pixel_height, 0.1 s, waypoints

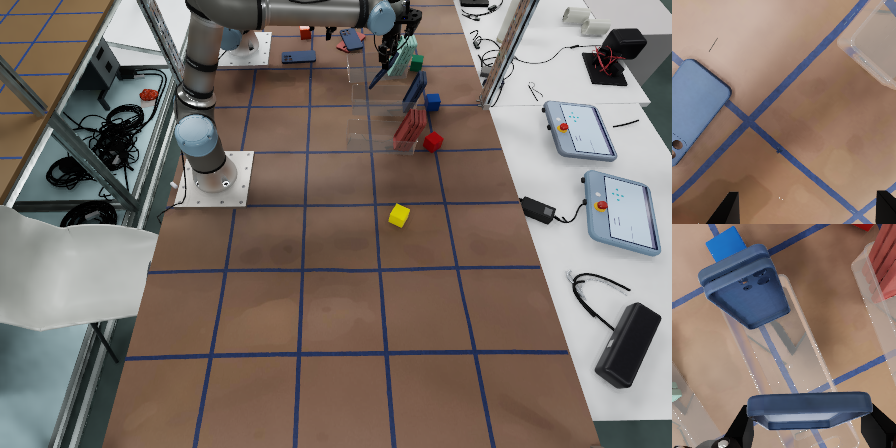R 177 787 1106, 10 99 -2, -43 3 -90, 73. L -76 829 1330, -11 99 -12, 71 -1 -71, 88. Camera 1006, -1 87 50, 100 1 0

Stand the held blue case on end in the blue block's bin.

R399060217490458475477 L303037127506547492501
